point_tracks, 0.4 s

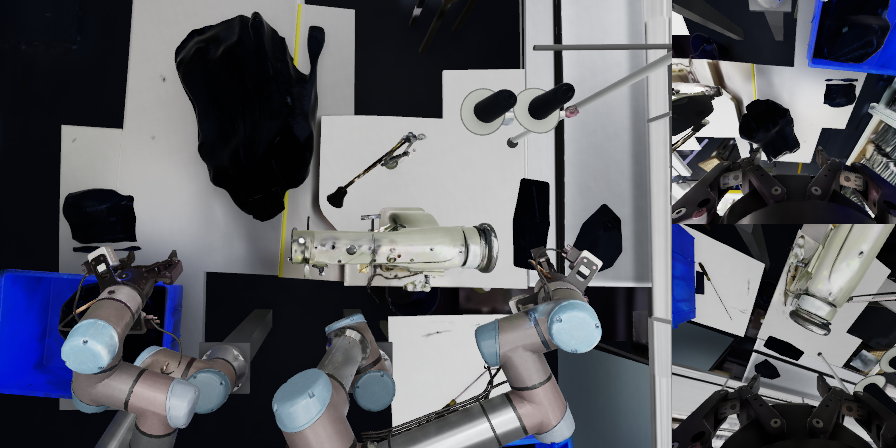R 477 113 962, 32 -18 93, -39 -92 -4, 88. L -408 67 956, -4 -45 89, -100 1 -4, 87. Camera 1485, 2 -4 -100
0: (555.4, 291.2, 0.851)
1: (555.9, 295.7, 0.965)
2: (538.3, 252.1, 0.960)
10: (133.3, 285.0, 0.849)
11: (129.8, 254.3, 0.954)
12: (178.3, 253.8, 0.958)

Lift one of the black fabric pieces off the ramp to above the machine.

0: (596.8, 307.1, 0.858)
1: (587.7, 318.2, 0.971)
2: (587.8, 271.4, 0.966)
